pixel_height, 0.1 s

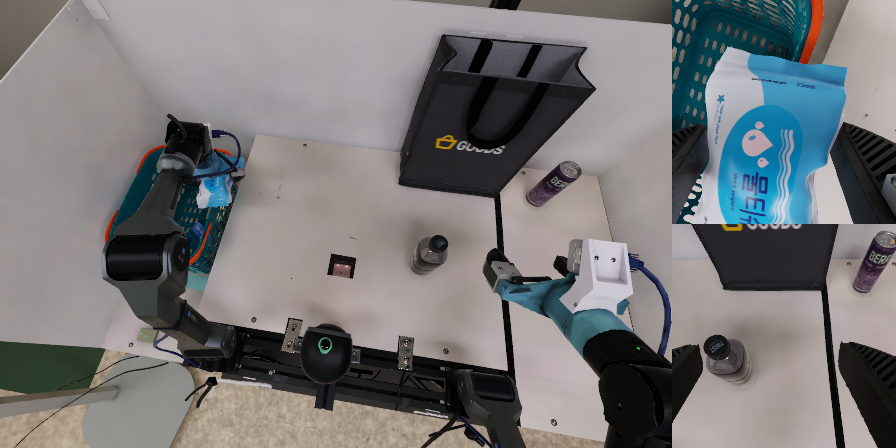R 319 484 154, 8 65 76, 99 2 -12, 94. L -319 690 445, -16 96 24, 97 11 22, 81. Camera 947, 0 91 42, 100 0 0

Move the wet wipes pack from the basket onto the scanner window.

R529261463 L223182266503498500460
